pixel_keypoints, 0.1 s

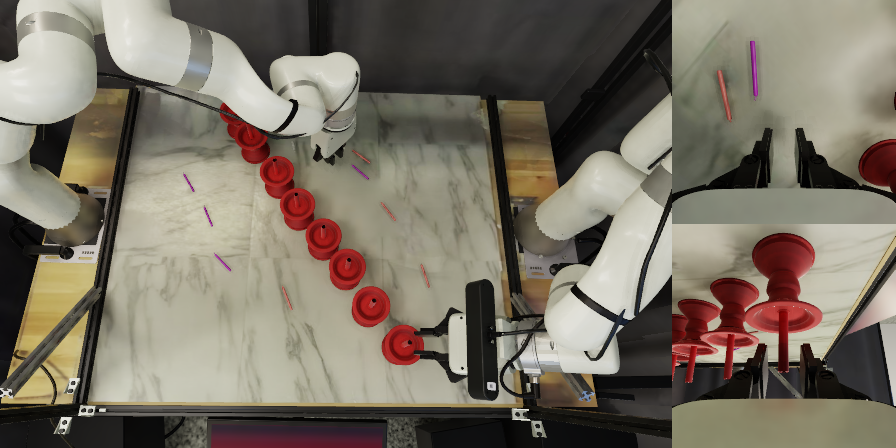R 160 221 802, -80 15 58, -8 93 -35, 27. L -7 -162 1023, -4 34 94, -69 67 -27, 20. Camera 947, 3 -35 -94

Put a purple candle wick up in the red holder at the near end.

R651680500586661499586696501 L513358504505406505515393503
